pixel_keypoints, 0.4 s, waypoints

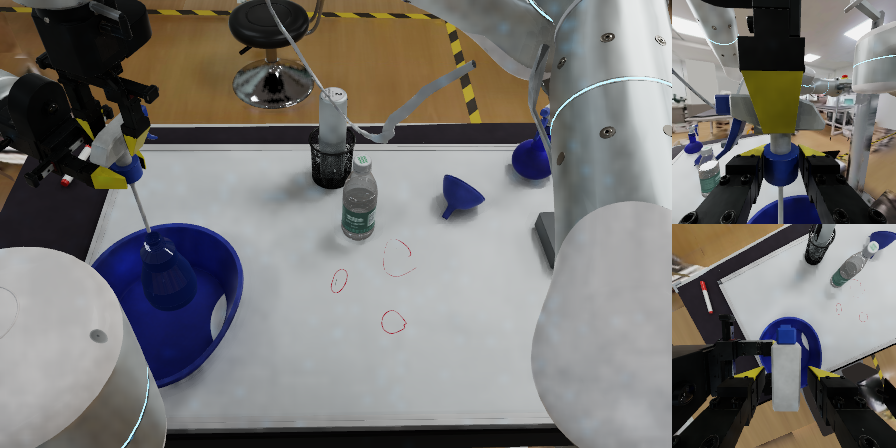R -265 -105 681, -3 64 76, 91 33 -24, 49. L -263 -73 708, 90 41 -14, -40 69 -60, 36. Camera 813, 2 -64 -76

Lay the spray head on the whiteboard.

R250219476256341480306368478 L217359501289420516299406485
